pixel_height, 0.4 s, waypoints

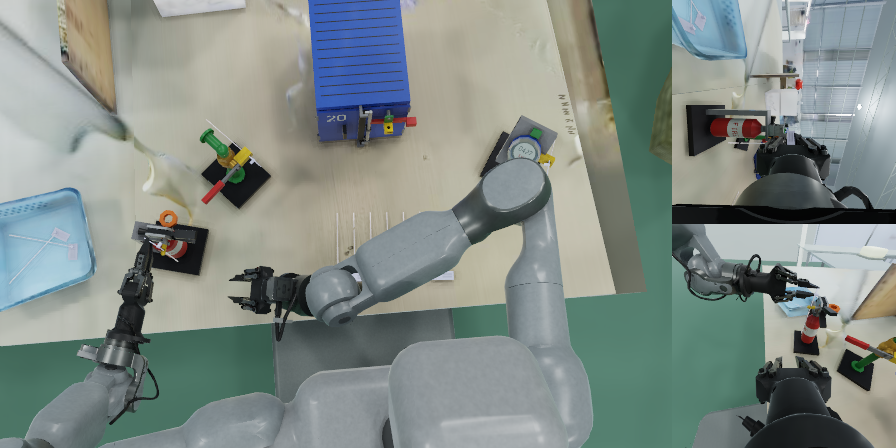R -218 1336 139, -70 71 10, 6 -8 99, 33. L -371 1247 216, 16 4 99, -1 -100 5, 19. Camera 1492, 0 98 20, 100 0 0

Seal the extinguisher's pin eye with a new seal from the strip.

R232289156500500500501 L150246232500497499493
